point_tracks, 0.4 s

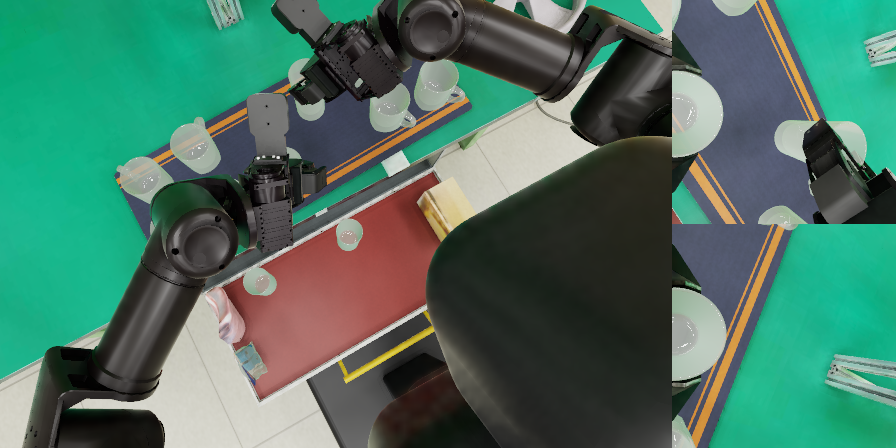R -52 -252 761, -46 -16 88, 59 -79 16, 61. L -86 -94 729, -3 -39 92, 100 -6 1, 60. Camera 828, 0 -20 -98
0: (337.7, 70.8, 0.656)
1: (292.7, 98.0, 0.755)
2: (320.0, 64.2, 0.768)
10: (278.8, 191.3, 0.618)
11: (308.8, 167.2, 0.729)
12: (261.6, 169.9, 0.728)

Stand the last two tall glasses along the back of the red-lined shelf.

0: (339.1, 65.2, 0.639)
1: (294.5, 90.2, 0.738)
2: (318.3, 61.2, 0.749)
10: (278.0, 189.6, 0.601)
11: (305.1, 164.4, 0.711)
12: (263.7, 166.7, 0.711)
